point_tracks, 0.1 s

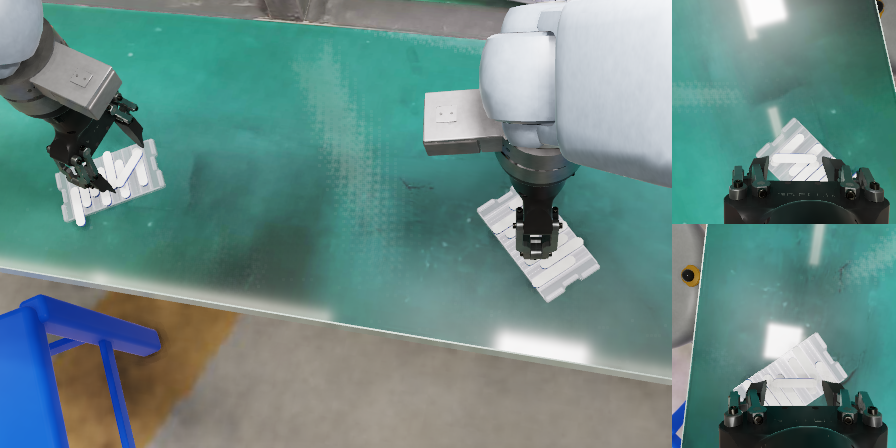R 195 3 874, 17 36 92, 6 -93 35, 60. L -235 -65 984, 17 36 92, -46 85 -25, 59. Camera 861, -17 -36 -92
0: (537.4, 177.7, 0.764)
1: (533.7, 265.4, 0.859)
2: (532.5, 189.8, 0.888)
10: (77.9, 115.7, 0.874)
11: (106.4, 196.2, 0.975)
12: (143.3, 136.6, 0.994)

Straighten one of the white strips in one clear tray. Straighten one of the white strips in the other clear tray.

0: (538.6, 177.2, 0.765)
1: (534.1, 261.5, 0.862)
2: (533.0, 192.5, 0.888)
10: (78.4, 115.2, 0.874)
11: (108.0, 193.5, 0.976)
12: (142.9, 138.0, 0.994)
